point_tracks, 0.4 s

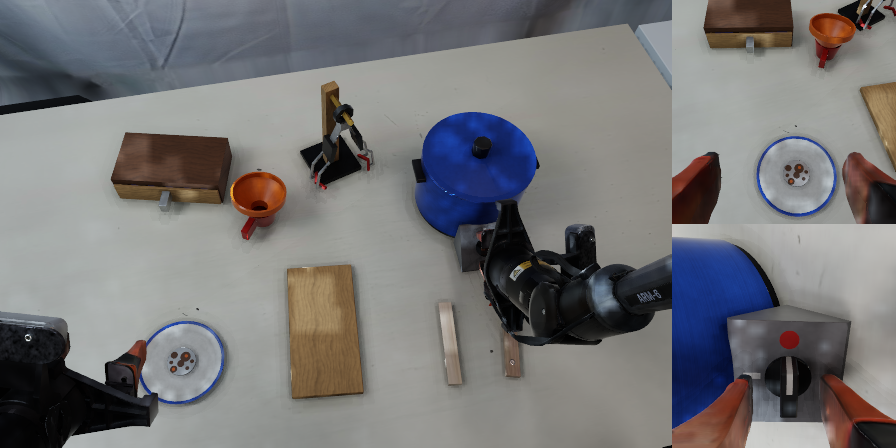R 205 36 797, -10 -23 97, 11 96 24, 33. L -223 119 564, 10 -32 94, 99 11 -7, 65. Camera 743, 0 -52 -86
0: (527.5, 280.9, 0.681)
1: (489.2, 232.3, 0.791)
2: (491.2, 270.4, 0.804)
10: (21.9, 435.0, 0.451)
11: (141.8, 356.7, 0.561)
12: (54.1, 345.7, 0.567)

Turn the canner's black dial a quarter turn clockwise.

0: (539.5, 291.3, 0.650)
1: (497.9, 239.2, 0.759)
2: (500.0, 279.1, 0.772)
10: (21.7, 435.1, 0.451)
11: (141.9, 356.8, 0.561)
12: (53.5, 345.7, 0.567)
